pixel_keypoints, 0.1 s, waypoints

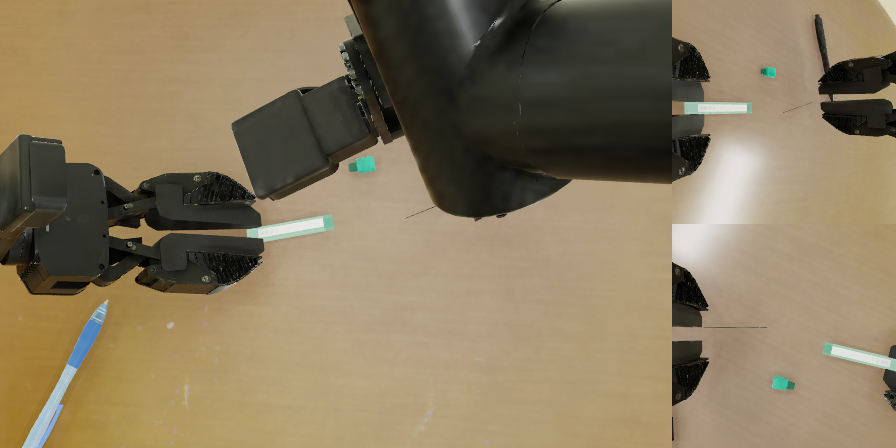R 96 -39 846, 17 25 95, -35 -89 29, 11. L -69 7 884, 88 2 47, 12 96 -27, 10. Camera 846, -18 -25 -95

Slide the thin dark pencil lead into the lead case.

R628337500646447501632398499 L249509500409538501406489500
